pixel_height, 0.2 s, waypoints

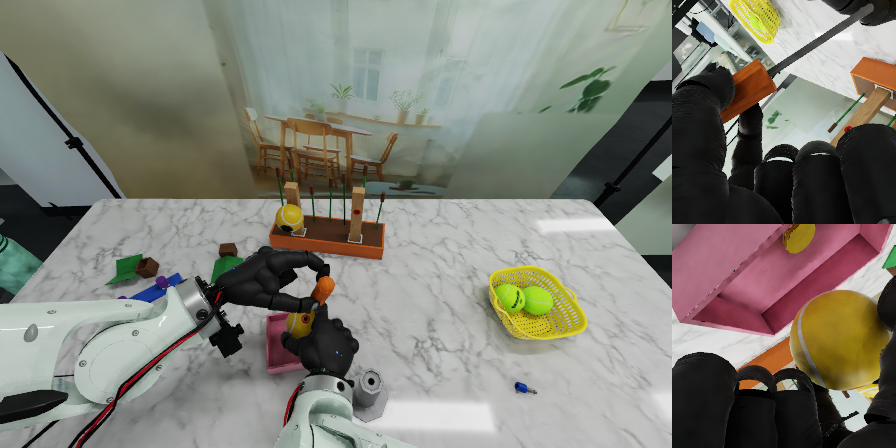R -64 550 224, -70 45 55, -65 -8 -76, 60, tips -14 -103 204, -9 -179 195, -10 -130 105, 7 -131 92, 23 -123 99. L -24 377 208, 92 31 -24, 25 3 97, 18, tips -17 128 205, -27 162 189, -21 130 100, -12 126 85, 11 123 92. Camera 611, 0 74 68, 100 0 0

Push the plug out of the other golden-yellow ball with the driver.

R303328061501499500457t500500500 L319296222499500499482t499501500i499501500l500500500
